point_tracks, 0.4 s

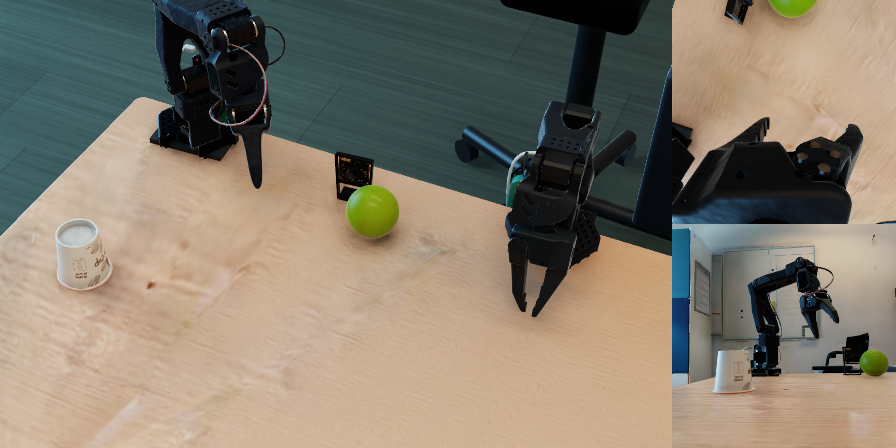R -89 -72 1290, 8 81 58, 9 58 -81, 67. Camera 933, 0 -73 -68
0: (242.1, 64.9, 1.220)
1: (255.0, 140.1, 1.325)
2: (257.7, 181.1, 1.255)

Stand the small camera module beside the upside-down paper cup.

0: (268.8, 57.7, 1.227)
1: (268.6, 132.0, 1.333)
2: (295.2, 170.5, 1.267)
